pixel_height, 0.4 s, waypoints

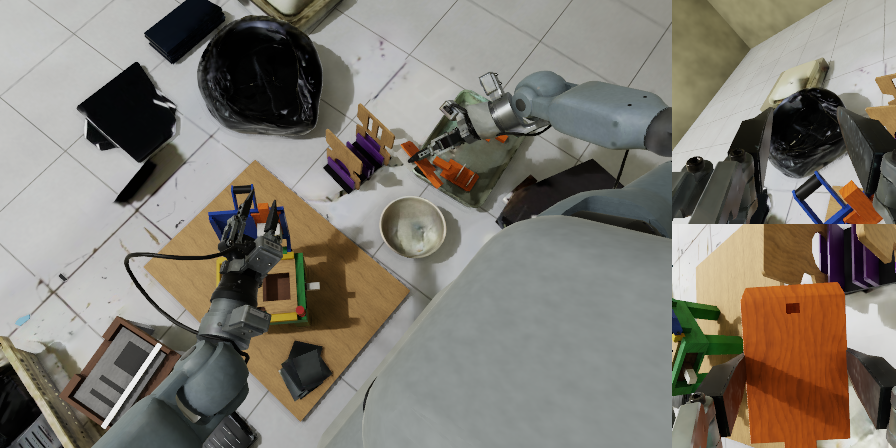R 192 973 489, -73 67 -14, 51 68 53, 62. L -123 710 277, 15 20 97, 77 59 -24, 42. Camera 1200, 0 95 31, 100 0 0

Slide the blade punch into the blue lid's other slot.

R371175307457508529459 L281226451521536535500
